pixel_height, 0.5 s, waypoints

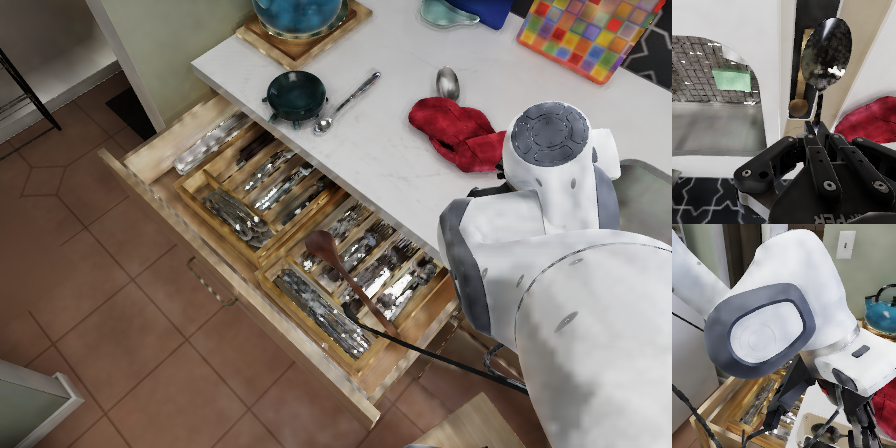R 322 636 419, 35 86 37, -74 1 67, 11. Camera 952, -1 87 49, 100 2 0

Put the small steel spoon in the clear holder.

R530201288501501500489
